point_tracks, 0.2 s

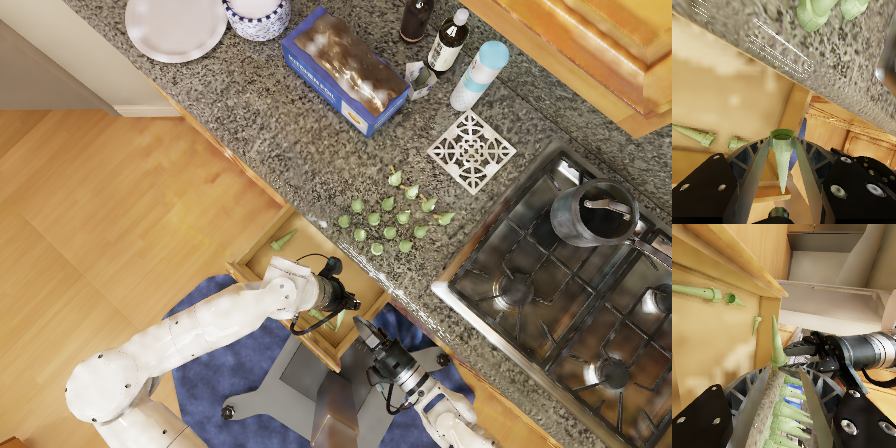R 59 230 911, -68 -67 30, -26 -17 -95, 39. L 21 184 930, 42 25 88, 84 26 -47, 29. Camera 952, 0 -14 -99
0: (396.5, 357.5, 0.875)
1: (362.9, 318.0, 0.939)
2: (358.1, 319.8, 0.883)
10: (322.8, 294.6, 0.825)
11: (353.1, 302.0, 0.919)
12: (336.2, 295.1, 0.942)

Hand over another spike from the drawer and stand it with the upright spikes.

0: (395.2, 359.2, 0.874)
1: (361.5, 319.8, 0.938)
2: (355.7, 322.5, 0.883)
10: (322.3, 294.0, 0.818)
11: (347.9, 299.2, 0.918)
12: (341.0, 296.4, 0.928)
